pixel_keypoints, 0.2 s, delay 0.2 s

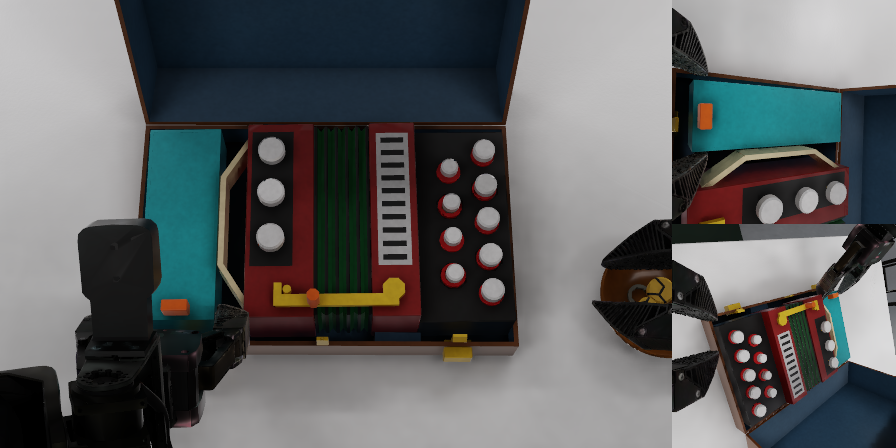R 204 46 736, -69 4 73, 31 -89 33, 29. L -136 76 850, 0 -24 97, 100 -3 -1, 71. Camera 861, -1 -36 -93

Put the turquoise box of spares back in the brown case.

R896575490762630490779522494 L316713494397630495285635495
